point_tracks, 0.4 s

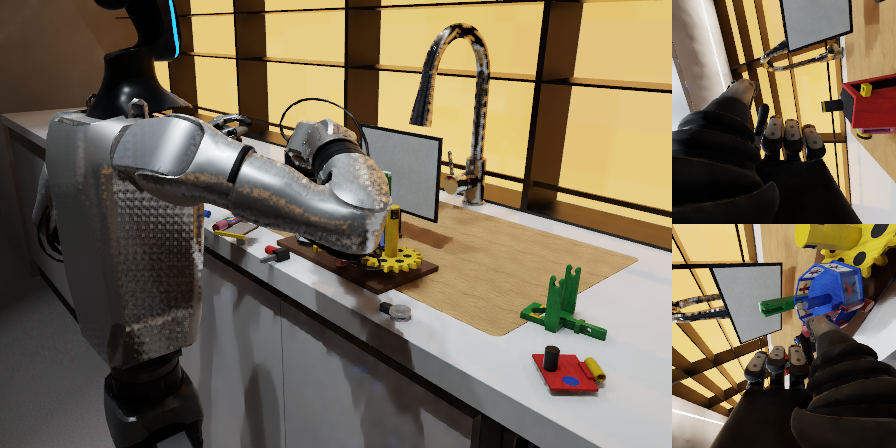R 5 -46 876, 60 56 57, 51 28 -82, 12, tips -4 -82 140, -3 -110 140, 3 -82 91, 19 -84 92, 32 -91 85. L -166 -181 1048, 92 -27 -26, 9 -52 85, 24, tips -2 83 137, -2 122 139, 6 89 85, 19 95 84, 32 100 78. Camera 378, 0 -94 -33
0: (289.2, 145.7, 0.808)
1: (334.2, 192.3, 0.889)
2: (344.6, 197.1, 0.863)
3: (-0.004, -0.082, 0.140)
4: (-0.003, -0.110, 0.140)
5: (0.003, -0.082, 0.091)
6: (0.019, -0.084, 0.092)
7: (0.032, -0.091, 0.085)
10: (192.0, 146.8, 1.080)
11: (249.7, 122.6, 1.067)
12: (244.4, 131.3, 1.029)
13: (-0.002, 0.083, 0.137)
14: (-0.002, 0.122, 0.139)
15: (0.006, 0.089, 0.085)
16: (0.019, 0.095, 0.084)
17: (0.032, 0.100, 0.078)

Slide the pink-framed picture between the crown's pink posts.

0: (288.4, 146.0, 0.808)
1: (335.0, 192.8, 0.886)
2: (341.6, 195.9, 0.870)
10: (192.0, 146.9, 1.080)
11: (249.9, 122.4, 1.069)
12: (244.2, 131.8, 1.028)
13: (-0.002, 0.084, 0.137)
14: (-0.002, 0.121, 0.139)
